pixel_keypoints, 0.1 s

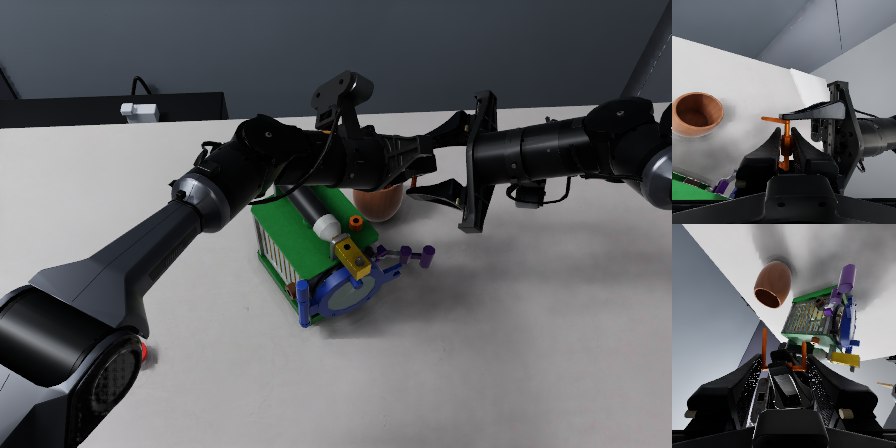R 106 -67 694, -76 5 65, -18 95 -27, 59. L 100 -72 697, 81 -4 58, 57 -14 -81, 12. Camera 719, 0 -59 -81

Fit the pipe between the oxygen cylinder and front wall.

R685398500591395492586438508 L503406500589408507577413493
